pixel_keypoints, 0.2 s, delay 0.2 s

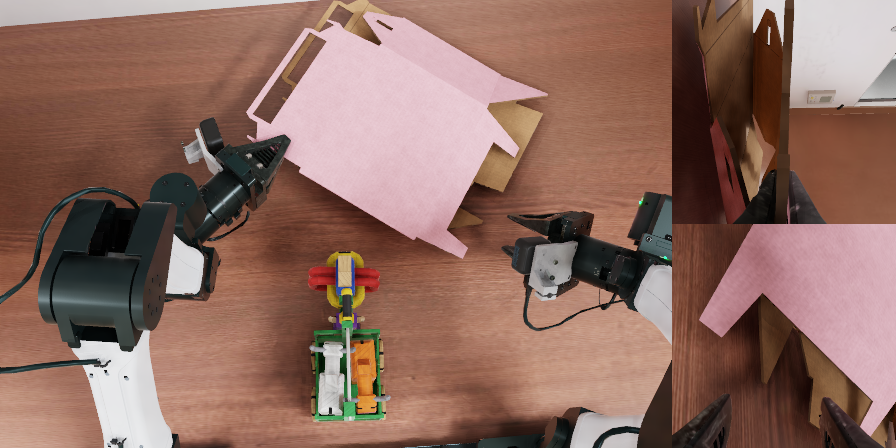R 243 14 862, -70 -30 65, 7 -94 -34, 42. L -79 -113 892, 68 -68 27, 7 -31 -95, 2. Camera 909, -1 -33 -94

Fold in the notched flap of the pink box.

R740546553654538539659485543 L383466500444376502445385498
